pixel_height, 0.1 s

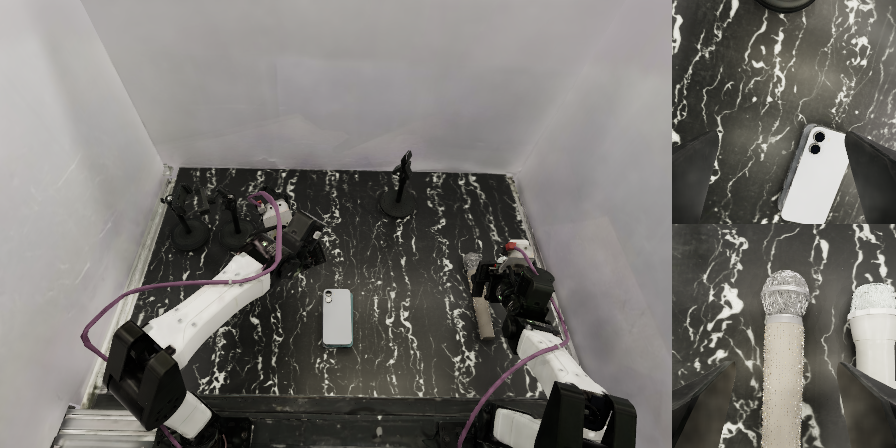R 399 842 426, 1 47 88, 100 0 -1, 72. L -85 769 425, -10 76 64, 93 -15 34, 90. Camera 943, 2 82 57, 100 -2 0

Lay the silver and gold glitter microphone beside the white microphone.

R500268166496500501518 L293261174500500500501
